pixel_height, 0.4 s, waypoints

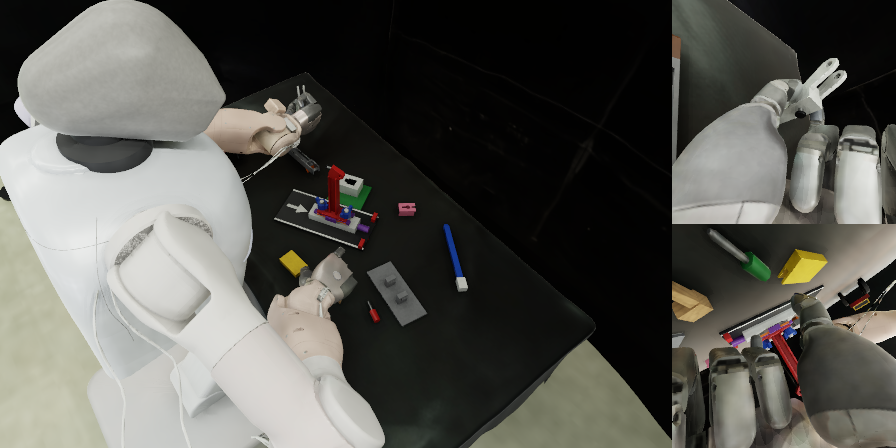R -41 896 564, -18 80 57, -91 8 -41, 58, tips -54 -63 201, -50 -133 201, -22 -78 97, -3 -80 91, 16 -85 80. L -109 853 1127, -17 1 98, 98 -2 17, 19, tips -41 82 194, -41 112 195, -25 78 97, -3 80 93, 15 86 83. Camera 950, -1 79 61, 100 1 0

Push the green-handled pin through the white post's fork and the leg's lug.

R317286054498521513502t500499500i500501500 L302101098500500500483t500500500m500500500
